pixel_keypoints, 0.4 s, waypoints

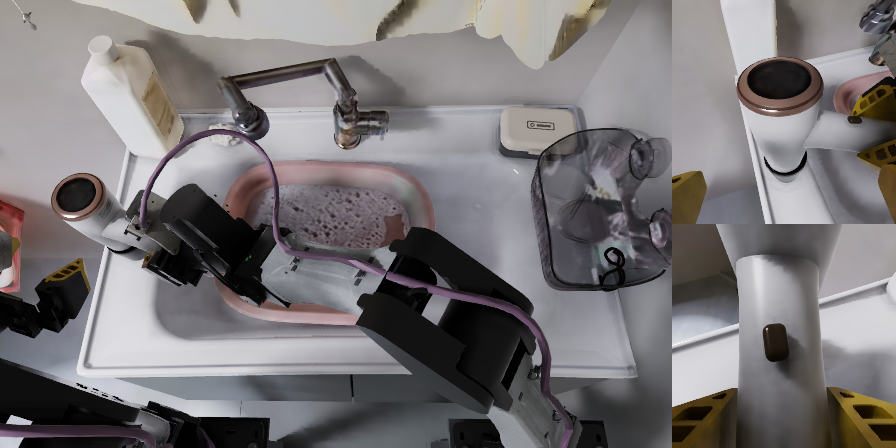R -252 27 726, -76 -5 64, 36 -86 37, 45. L -366 42 627, 30 -63 72, 95 26 -17, 94. Camera 760, -4 -41 -91

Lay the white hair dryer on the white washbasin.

R379540505326539517333521494 L137661500251569499170530500
